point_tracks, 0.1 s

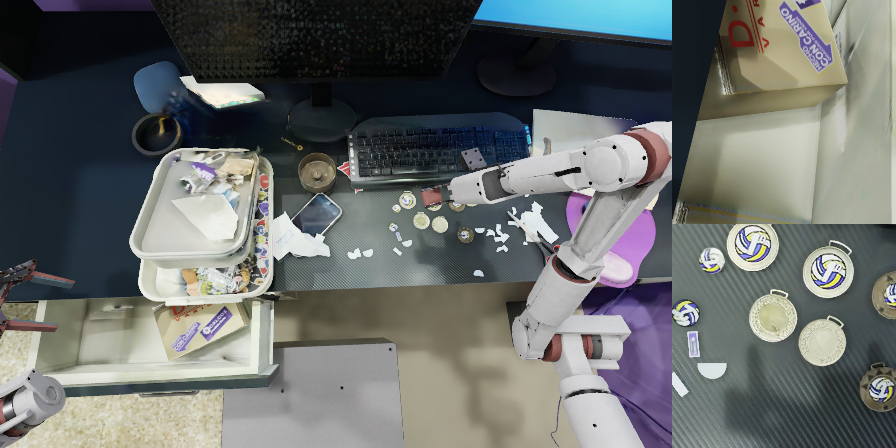R 201 -61 586, -11 -3 99, 96 -26 9, 78. L -497 150 586, 72 34 61, 17 77 -62, 78. Camera 704, 3 -25 -97
0: (482.1, 185.0, 0.467)
1: (420.4, 197.8, 0.581)
2: (470.1, 184.3, 0.591)
10: (-26.4, 292.3, 0.513)
11: (55.7, 331.7, 0.556)
12: (74.8, 282.2, 0.617)

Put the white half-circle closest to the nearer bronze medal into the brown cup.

0: (482.2, 185.0, 0.467)
1: (420.5, 197.8, 0.581)
2: (470.2, 184.3, 0.591)
10: (-45.9, 308.3, 0.506)
11: (36.9, 348.0, 0.541)
12: (61.6, 291.7, 0.588)
